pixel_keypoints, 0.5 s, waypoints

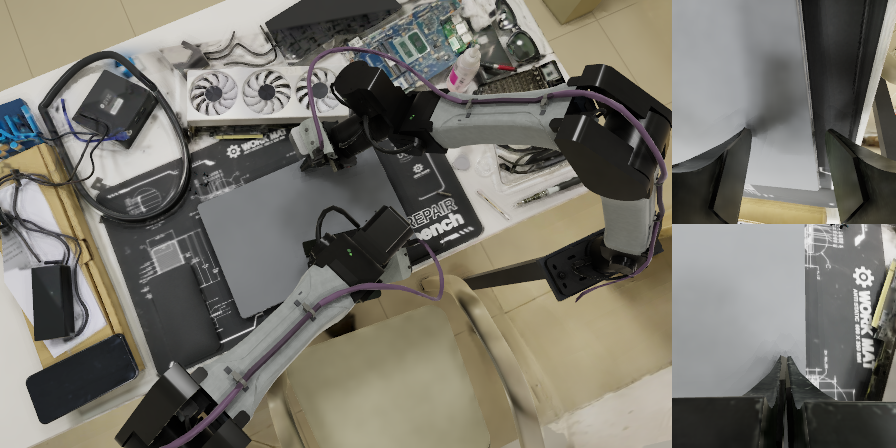R -53 -100 804, -83 39 40, -42 -91 3, 0. L -29 83 780, -7 6 100, 24 97 -4, 61. Camera 812, 0 -19 -98

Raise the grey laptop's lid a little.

R527370517472423519469408519 L485569495488591498478527493
